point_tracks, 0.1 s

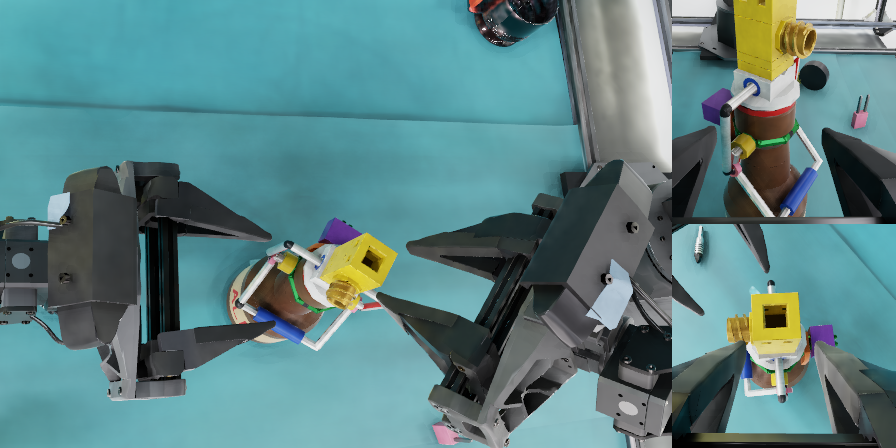R 47 34 499, -79 -26 55, 51 -78 36, 36. L -55 39 535, 88 4 46, 7 97 -22, 57. Camera 696, 37 -21 -90
0: (586.8, 339.5, 0.434)
1: (387.8, 311.4, 0.489)
2: (427.9, 242.9, 0.510)
10: (79.7, 278.0, 0.479)
11: (260.1, 334.9, 0.527)
12: (255.3, 226.8, 0.543)

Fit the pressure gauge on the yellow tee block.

0: (637.1, 338.5, 0.440)
1: (435.3, 317.5, 0.497)
2: (470.6, 246.6, 0.516)
10: (73.6, 278.8, 0.478)
11: (254.6, 335.6, 0.526)
12: (249.9, 226.8, 0.543)
